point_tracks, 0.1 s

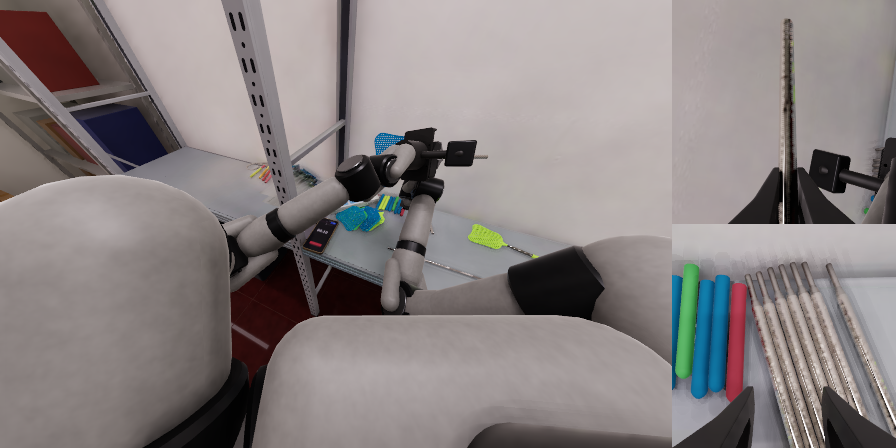R 296 -67 696, 31 9 95, 89 31 -32, 33. L 242 -158 445, 83 -16 53, 0 96 30, 9. Base. Camera 530, -1 -70 -72
0: (419.5, 198.9, 0.582)
1: (408.6, 203.9, 0.705)
2: (423.4, 208.0, 0.687)
10: (406.3, 155.7, 0.381)
11: (437.3, 163.4, 0.449)
12: (439.3, 150.7, 0.441)
base: (0.000, 0.000, 0.000)

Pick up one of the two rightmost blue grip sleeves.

0: (419.6, 198.9, 0.582)
1: (408.6, 203.8, 0.705)
2: (423.6, 207.9, 0.687)
10: (406.3, 155.6, 0.381)
11: (437.6, 161.6, 0.448)
12: (439.0, 152.6, 0.442)
base: (0.003, 0.001, 0.020)
